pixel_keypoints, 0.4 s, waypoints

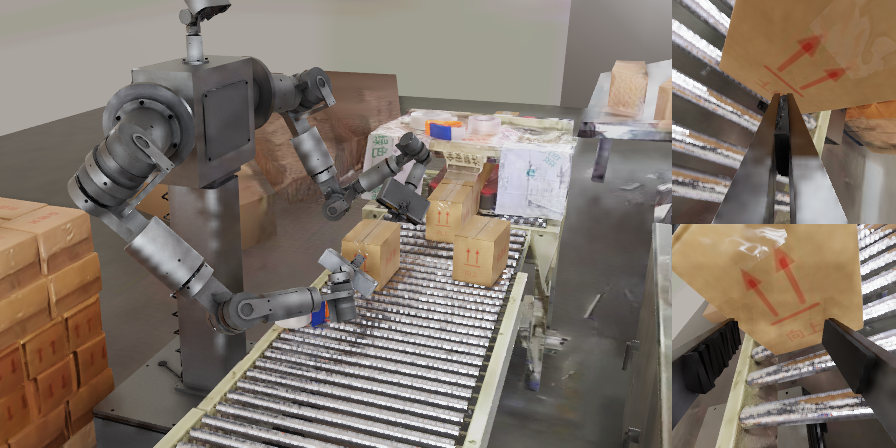R 54 134 2096, 15 1 99, 80 58 -13, 61. L 167 31 2337, -43 85 -30, -83 -51 -24, 0. Camera 925, 0 -94 -34

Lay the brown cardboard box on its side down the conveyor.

R515569509508553509533579508 L564476496547520496552525496
